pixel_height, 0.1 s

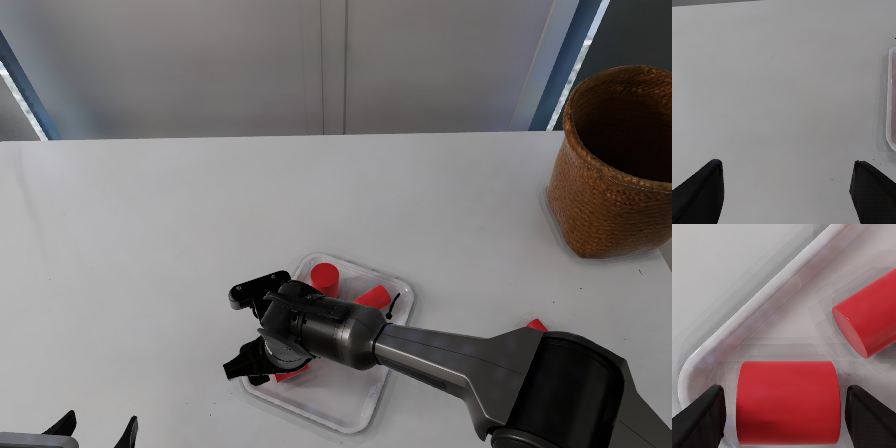R -71 683 299, -13 96 24, 91 1 42, 64. L -263 592 176, 3 42 91, 100 7 -7, 69. Camera 730, 0 79 62, 100 0 0

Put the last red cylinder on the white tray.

R294336101499499499501 L102425138500500500501
